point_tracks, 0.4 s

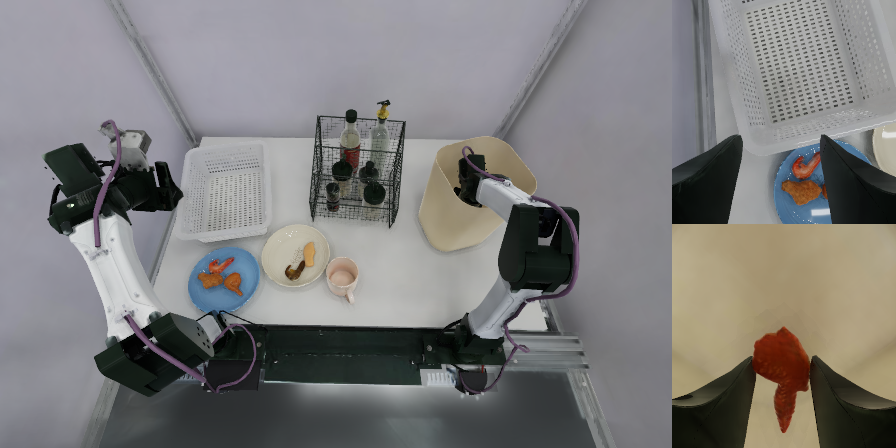R 360 0 921, 18 24 95, 87 42 -27, 38. L -389 -75 686, 8 -42 90, 100 7 -6, 56. Camera 837, -1 -51 -86
0: (461.6, 213.7, 0.807)
1: (443.9, 220.2, 0.929)
2: (462.3, 228.2, 0.914)
10: (129.5, 211.5, 0.577)
11: (182.4, 192.4, 0.684)
12: (150.4, 190.2, 0.688)

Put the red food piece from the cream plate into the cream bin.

0: (461.8, 213.2, 0.805)
1: (442.0, 219.1, 0.929)
2: (464.5, 228.8, 0.910)
10: (129.4, 211.5, 0.578)
11: (182.3, 192.4, 0.684)
12: (150.4, 190.3, 0.688)
